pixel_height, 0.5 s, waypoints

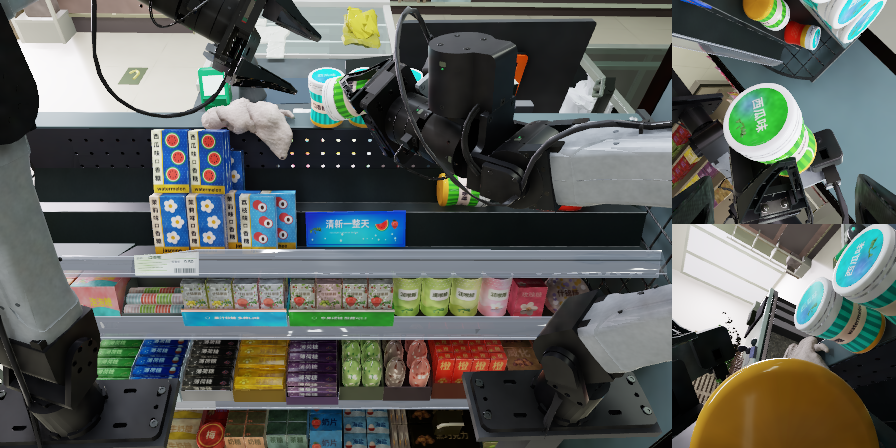R 33 299 530, -54 17 83, 50 86 15, 51. L -44 266 554, 87 49 -6, 40 -63 66, 70. Camera 551, 1 70 71, 100 -1 0

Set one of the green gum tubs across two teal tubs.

R359086267506499507489 L291062292453484493501
